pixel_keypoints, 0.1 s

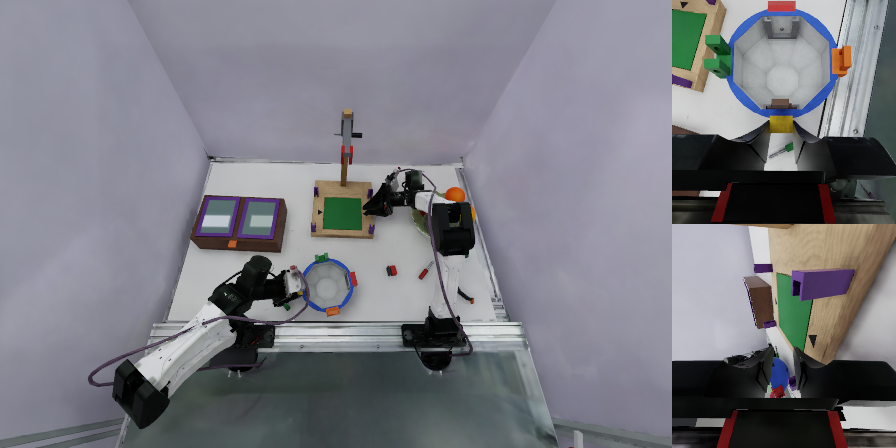R 124 -62 1071, -91 1 41, 37 48 80, 34. L -124 214 891, 77 9 63, 22 89 -40, 34. Camera 973, 2 -50 -87

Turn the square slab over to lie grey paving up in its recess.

R563475500530472504534481496 L427601500464615494460581504
